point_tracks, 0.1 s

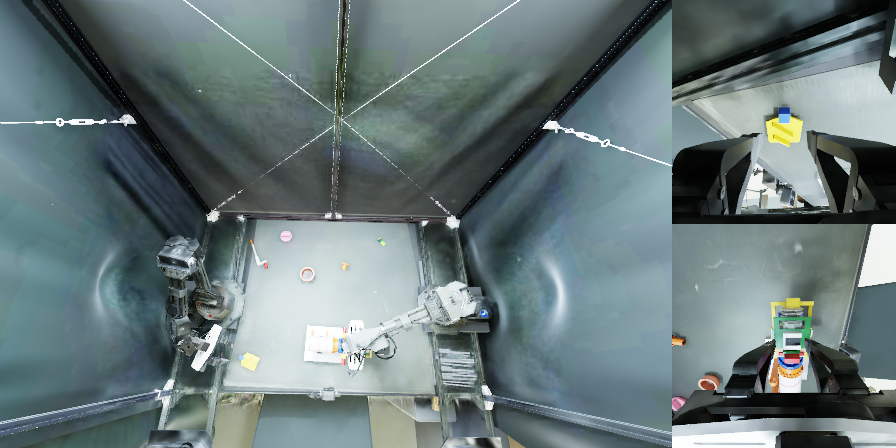R 74 441 1024, 14 42 90, -7 91 -41, 43. L -405 493 1064, 44 54 72, 36 -84 41, 38. Camera 1252, 3 -43 -90
0: (353.7, 343.6, 0.917)
1: (356.7, 335.6, 1.037)
2: (356.0, 354.3, 1.011)
10: (204.6, 346.9, 0.978)
11: (233.1, 346.2, 1.076)
12: (225.1, 362.1, 1.052)

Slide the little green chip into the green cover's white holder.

0: (353.4, 343.5, 0.899)
1: (356.3, 335.8, 1.019)
2: (355.4, 354.9, 0.992)
10: (204.6, 346.9, 0.978)
11: (233.1, 346.2, 1.076)
12: (225.0, 362.2, 1.052)
